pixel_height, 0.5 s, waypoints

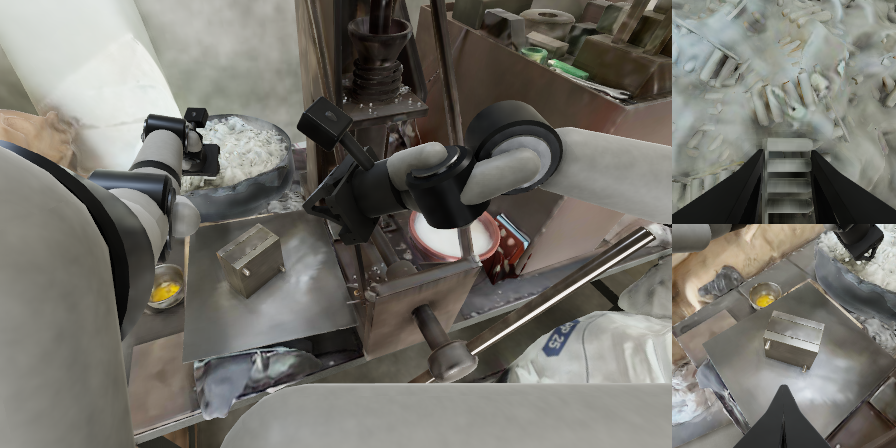R -33 290 311, -75 57 34, 41 0 91, 0. L -304 476 654, 2 74 67, 100 1 -5, 30. Base. Camera 640, 0 72 70, 100 1 0

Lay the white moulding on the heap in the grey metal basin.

R311208349 L214168160500501498514 B500500500
